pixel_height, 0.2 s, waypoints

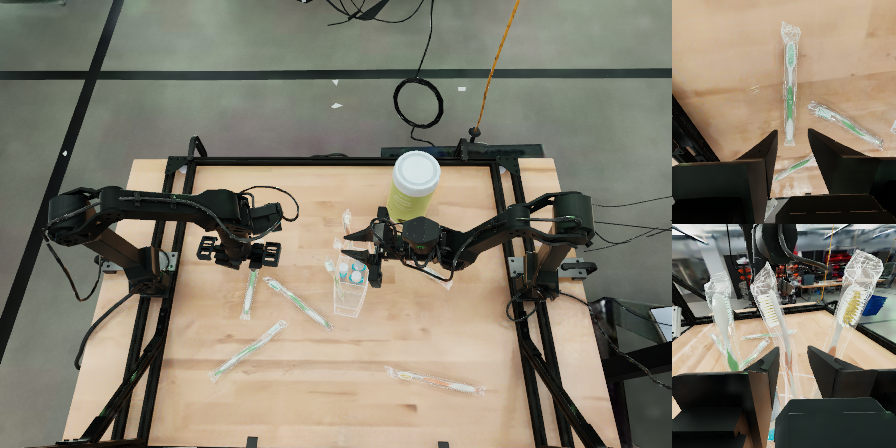R 11 903 360, -96 24 16, 17 2 99, 29. L -232 947 322, -2 98 -17, 99 0 -11, 32. Camera 1035, -2 91 42, 100 2 0

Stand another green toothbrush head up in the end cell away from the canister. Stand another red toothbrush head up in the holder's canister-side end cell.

R361246135497502492501 L245268088500500500501
